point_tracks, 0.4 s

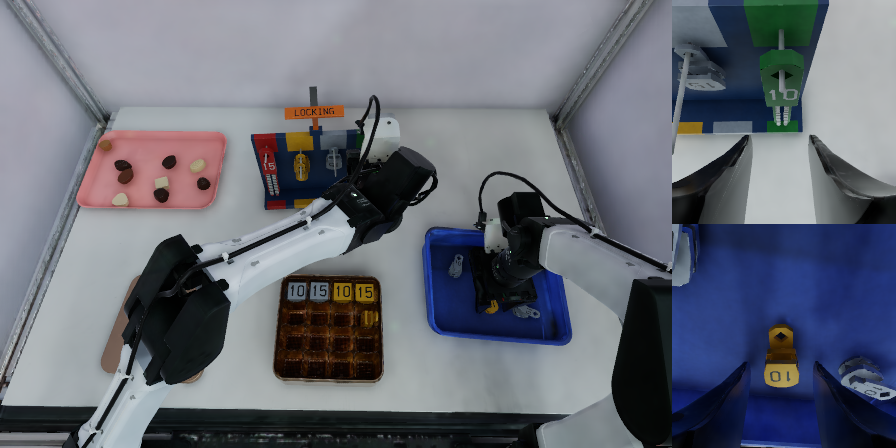R 293 148 739, 0 40 91, 100 -7 4, 41. L 61 -87 738, -4 -56 83, 100 -5 1, 40. Camera 737, 0 -49 -87
0: (519.4, 286.4, 0.629)
1: (476.0, 304.1, 0.738)
2: (507.7, 301.6, 0.740)
10: (376.6, 212.0, 0.639)
11: (384.5, 176.9, 0.738)
12: (352.6, 178.6, 0.738)

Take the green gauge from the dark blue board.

0: (520.2, 286.5, 0.627)
1: (487.1, 303.5, 0.736)
2: (497.6, 302.6, 0.737)
10: (379.1, 202.3, 0.650)
11: (385.2, 168.9, 0.750)
12: (353.9, 170.8, 0.749)
